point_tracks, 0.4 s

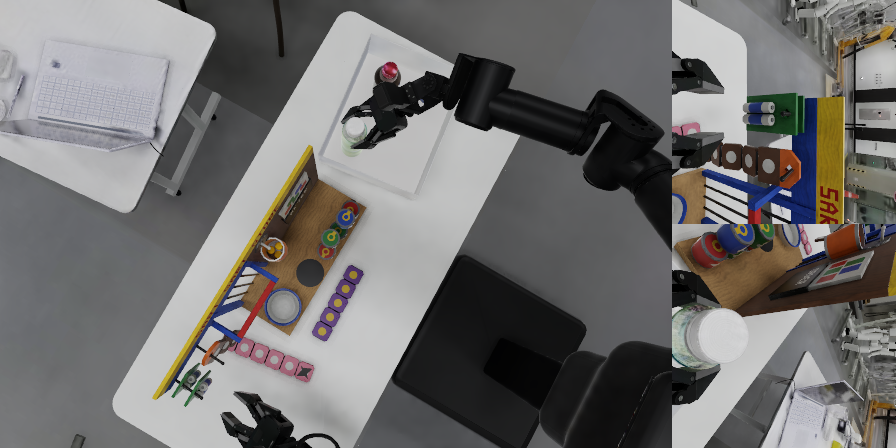R 37 -204 1016, -77 33 54, -34 -94 8, 54. L -200 362 895, -77 -41 49, 51 -86 7, 40. Camera 1151, 0 -9 -100
0: (397.4, 108.6, 0.951)
1: (357.9, 148.6, 1.013)
2: (346.7, 118.5, 1.019)
10: (278.2, 445.9, 0.836)
11: (243.2, 393.1, 0.897)
12: (227.4, 420.1, 0.893)

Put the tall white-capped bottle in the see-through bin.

0: (396.6, 110.1, 0.959)
1: (355.9, 145.6, 1.021)
2: (347.9, 124.1, 1.026)
10: (278.2, 445.8, 0.836)
11: (243.3, 392.9, 0.897)
12: (227.3, 420.2, 0.893)
